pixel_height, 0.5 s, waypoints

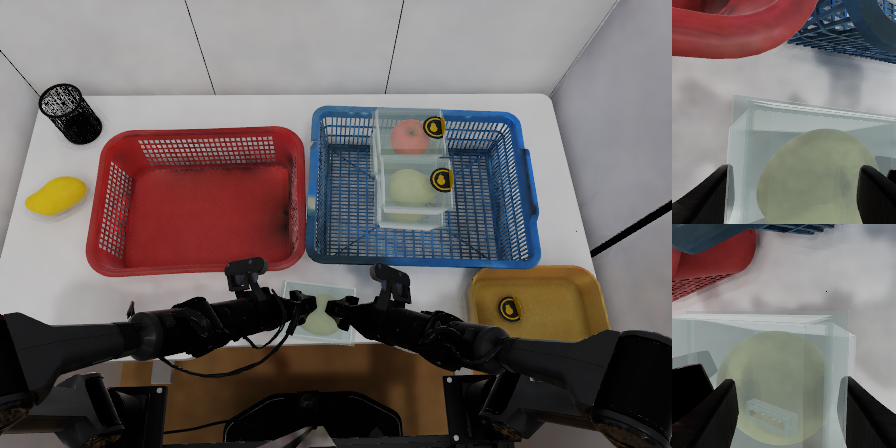R 41 812 177, -59 73 35, 76 65 -7, 52. L -46 812 188, 55 77 33, 82 -57 -4, 63. Camera 902, 3 92 39, 100 -3 0

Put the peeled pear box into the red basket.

R343308095502500502497 L297304094501501498495
